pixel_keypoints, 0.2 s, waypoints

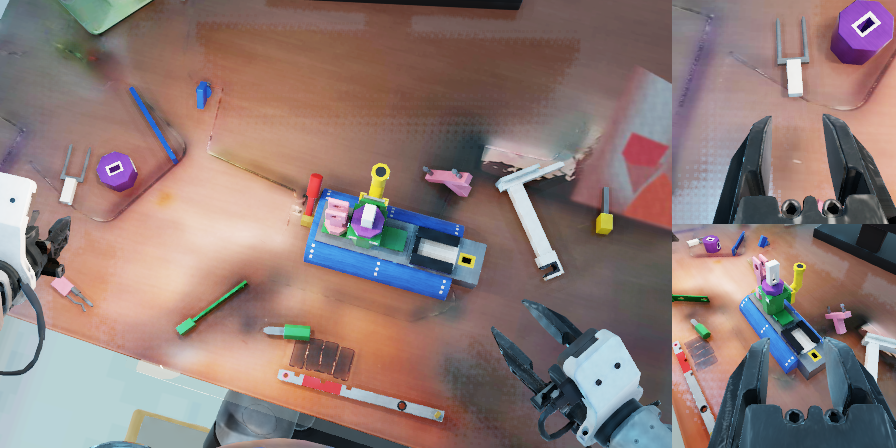R 167 92 775, -59 -62 51, 77 -62 14, 36. L -325 -5 947, 13 -50 86, 98 18 -5, 33. Camera 961, 0 -23 -97

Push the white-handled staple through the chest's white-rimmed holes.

R778790502656681500703618502 L167579504241497503193484503
